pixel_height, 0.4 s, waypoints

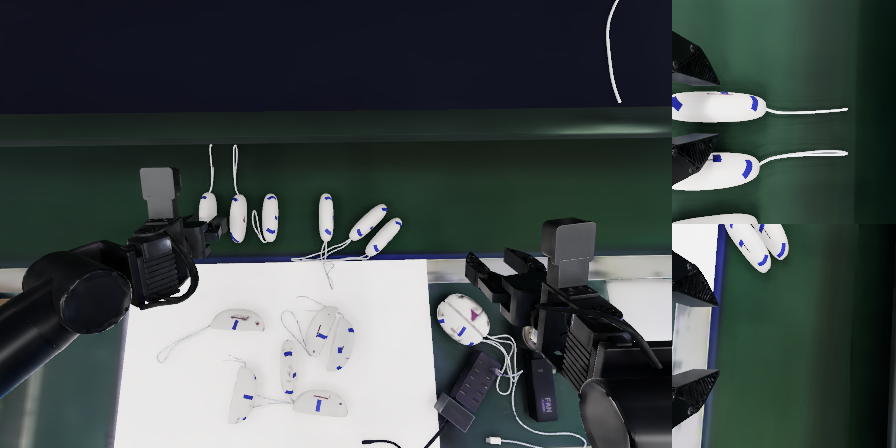R 275 622 70, -5 87 49, 99 0 10, 57. L -246 735 157, -2 90 44, 100 0 4, 45. Camera 752, 2 98 20, 100 -2 0

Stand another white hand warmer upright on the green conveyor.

R489258130500500500501 L203237058496503500518
